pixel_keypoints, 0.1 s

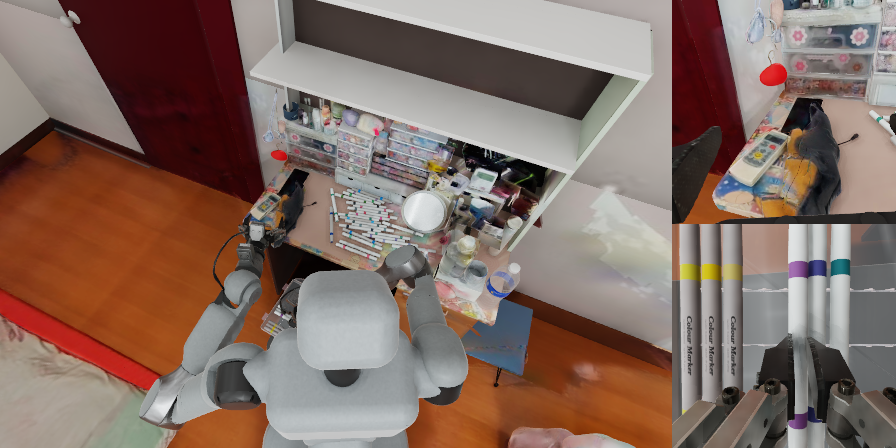R -175 382 1500, -31 38 87, 48 -72 49, 12. L -227 -29 1248, 9 -67 74, 100 9 -4, 100. Camera 1235, 2 -56 -83

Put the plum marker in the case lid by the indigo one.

R463636500453651498460637502
